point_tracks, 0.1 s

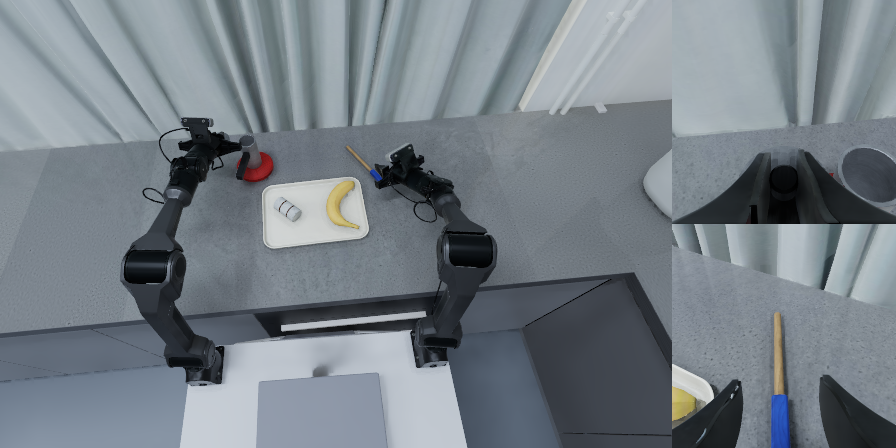R 142 -178 1045, -51 -45 74, 82 -51 26, 43. L -329 -245 998, 2 -55 84, 100 2 -1, 15. Camera 917, -1 -50 -87
0: (411.8, 177.6, 0.956)
1: (376.1, 168.2, 1.037)
2: (392.9, 158.3, 1.053)
10: (204.0, 152.6, 0.898)
11: (224.4, 136.3, 0.998)
12: (211.9, 136.1, 0.998)

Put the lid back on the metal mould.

0: (411.9, 177.6, 0.956)
1: (375.9, 168.3, 1.036)
2: (393.0, 158.2, 1.053)
10: (208.8, 152.3, 0.907)
11: (226.8, 137.4, 1.008)
12: (219.8, 137.2, 1.009)
